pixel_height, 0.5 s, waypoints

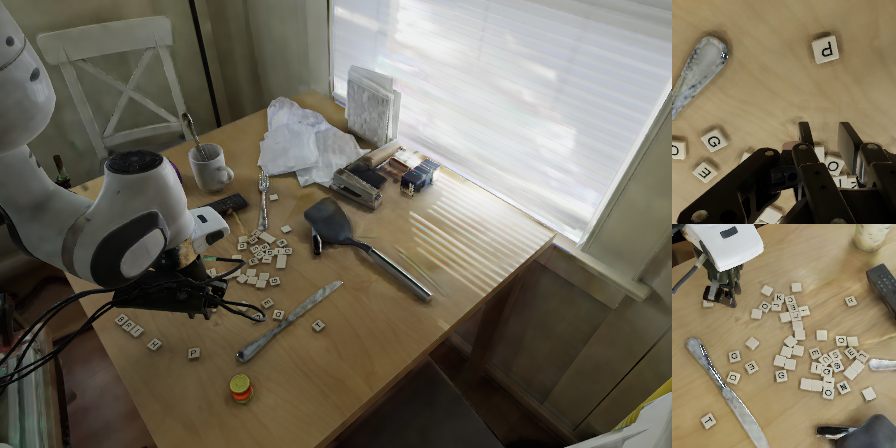R -258 679 464, 1 100 1, -100 1 8, 26. Camera 732, -1 70 71, 100 1 0

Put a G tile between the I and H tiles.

R254307042498444501501
